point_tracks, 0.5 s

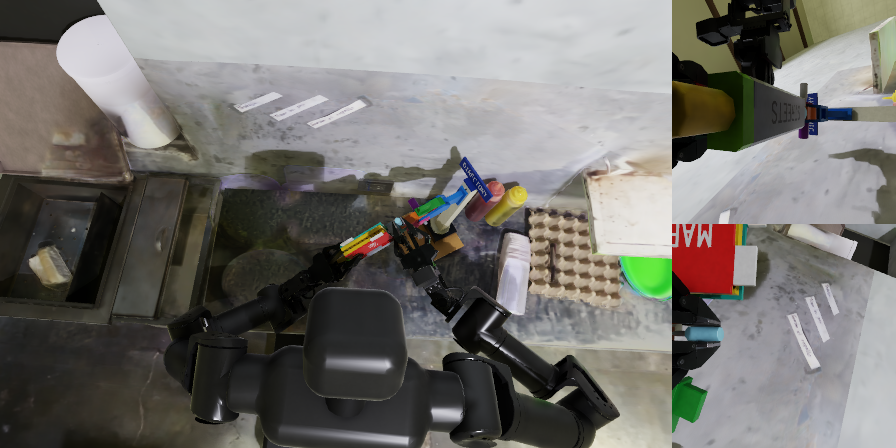R 160 0 989, -44 -85 29, 83 -51 -23, 14. L 48 66 1024, 74 -54 -41, -46 -84 29, 32. Camera 1284, 1 -34 -94
0: (424.3, 266.0, 0.955)
1: (394.2, 227.2, 0.993)
2: (405.8, 220.4, 0.985)
10: (321.1, 272.0, 1.073)
11: (349.7, 240.7, 1.031)
12: (359.2, 258.1, 1.016)

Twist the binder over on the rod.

0: (425.2, 266.0, 0.958)
1: (397.7, 226.1, 0.997)
2: (404.6, 222.1, 0.992)
10: (321.1, 272.0, 1.073)
11: (352.6, 246.0, 1.027)
12: (356.2, 252.7, 1.021)
